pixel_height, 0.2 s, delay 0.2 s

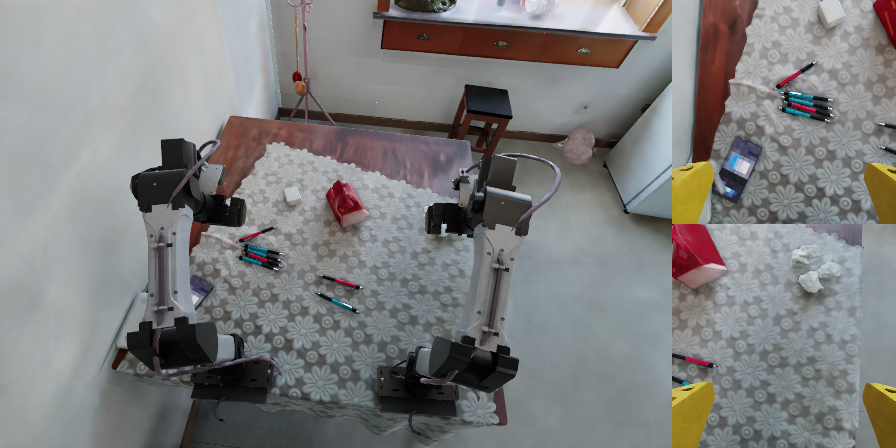R 287 646 451, 4 87 49, 100 -2 -6, 94. L -257 654 477, 3 89 46, 100 1 -8, 94. Camera 968, 2 82 57, 100 -3 0

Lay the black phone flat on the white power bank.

L209226279491508502500
